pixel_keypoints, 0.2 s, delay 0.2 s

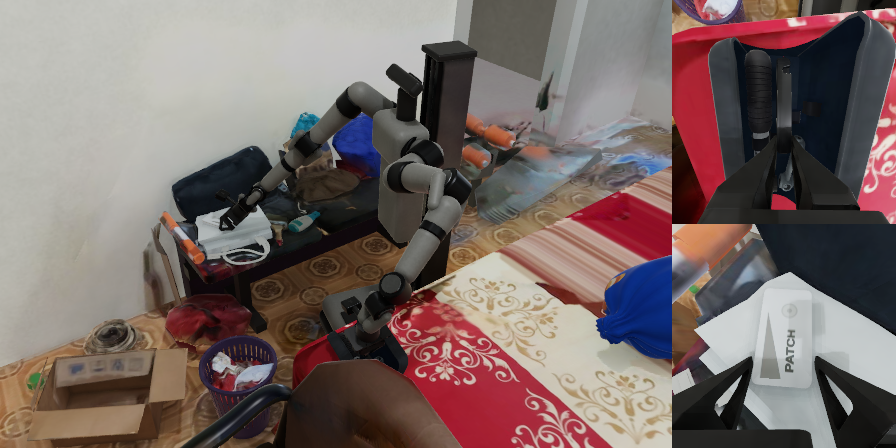R -425 -3 2329, -61 47 64, 40 -51 76, 76. L 80 323 1527, 2 65 76, 89 -35 27, 17. Camera 1386, 0 -83 -56

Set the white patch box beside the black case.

R408476499388503507394495490 L532652500539682501522694498
